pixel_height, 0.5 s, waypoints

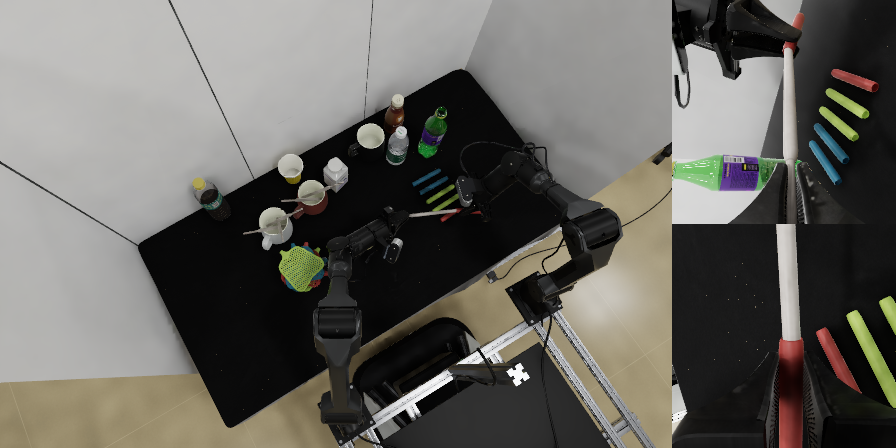R 333 1239 417, -43 87 -24, -14 20 97, 12. L 165 1212 389, 79 30 54, -10 92 -38, 4. Camera 1362, -1 96 29, 100 1 0

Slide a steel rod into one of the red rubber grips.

R460210125505493485488 L403217148500500501496
